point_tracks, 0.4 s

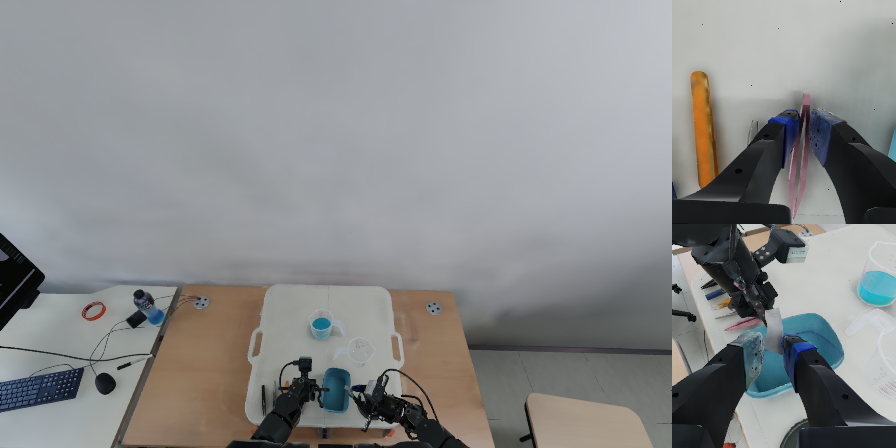R 48 507 994, -83 -11 54, 48 -62 62, 11. L -106 573 1143, -2 41 91, 100 3 0, 7. Camera 1238, 3 -70 -72
0: (388.3, 407.6, 0.929)
1: (349.6, 396.1, 0.985)
2: (354.3, 386.5, 1.004)
10: (303.2, 389.9, 1.033)
11: (309.6, 388.4, 1.143)
12: (301.8, 388.1, 1.143)

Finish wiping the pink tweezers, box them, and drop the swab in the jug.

0: (388.3, 407.6, 0.929)
1: (350.4, 394.3, 0.988)
2: (353.4, 388.2, 1.000)
10: (301.3, 380.7, 1.002)
11: (314.7, 382.1, 1.105)
12: (309.0, 381.5, 1.109)
